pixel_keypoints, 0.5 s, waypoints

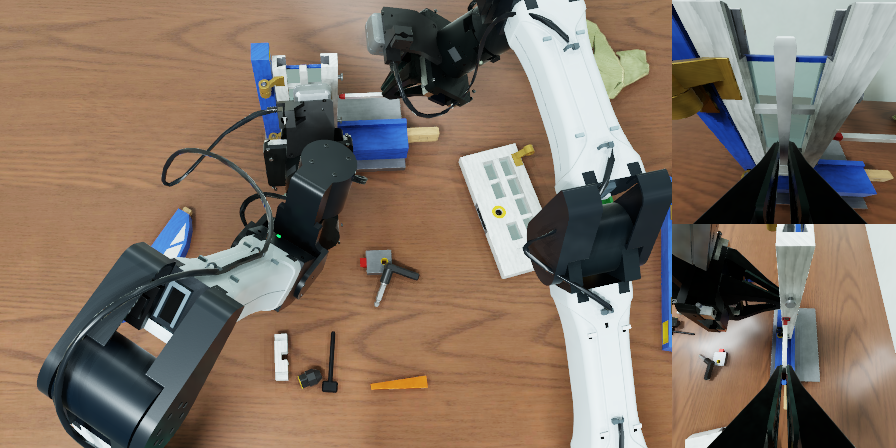R 68 -164 843, -66 29 69, -5 -93 35, 4. L -36 -137 864, -6 -79 61, 100 -6 2, 8. Camera 901, 0 -34 -94

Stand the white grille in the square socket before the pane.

R634230499557310501555290499 L475446500479335500463337500
